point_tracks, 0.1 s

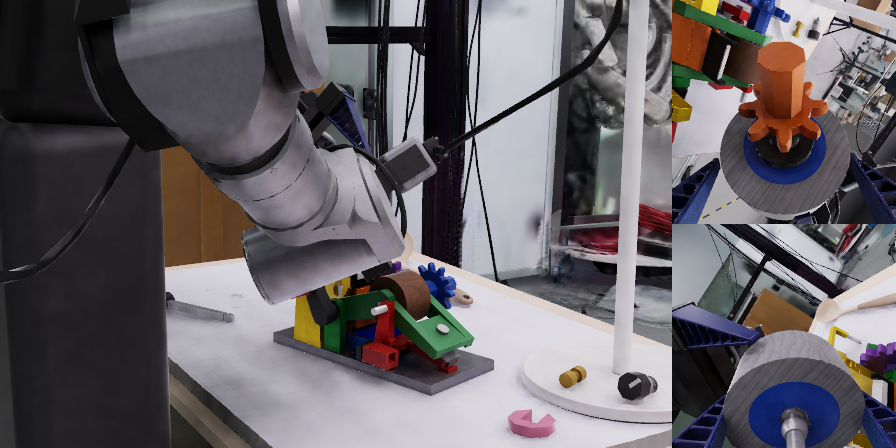R 10 -28 1069, 11 -20 97, 55 83 10, 90. L -1 -39 1078, 60 67 -45, 65 -73 -22, 102. Camera 385, 0 -98 -21
0: (332.7, 219.8, 0.952)
1: (317.2, 156.9, 1.063)
2: (372.5, 240.3, 1.075)
10: (273.4, 121.4, 1.132)
11: (371.5, 147.5, 1.065)
12: (299.9, 228.8, 1.091)

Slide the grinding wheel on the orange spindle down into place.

0: (332.9, 219.6, 0.952)
1: (327.7, 172.4, 1.065)
2: (362.4, 224.7, 1.073)
10: (277.2, 123.7, 1.132)
11: (376.2, 149.6, 1.066)
12: (303.9, 231.8, 1.093)
